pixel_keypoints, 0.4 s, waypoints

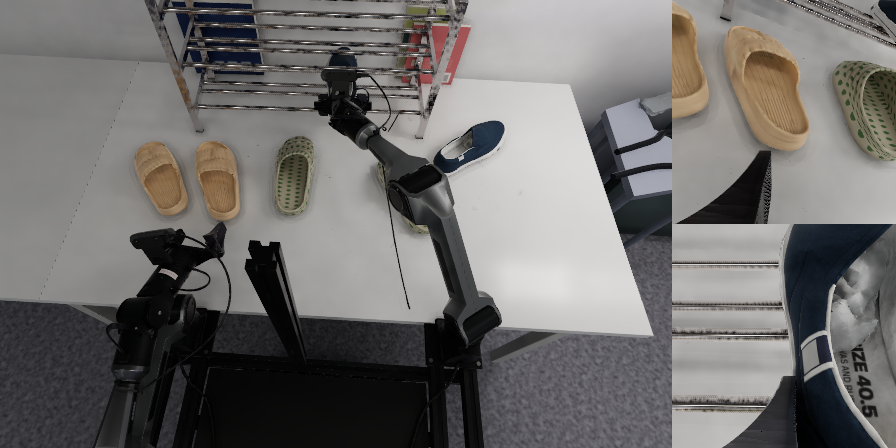R 15 -331 1055, -3 -44 90, 100 0 3, 72. L -291 17 837, 18 -62 76, 94 -13 -32, 100. Camera 892, 2 -47 -88

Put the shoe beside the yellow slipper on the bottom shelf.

R508331503498320505517319502
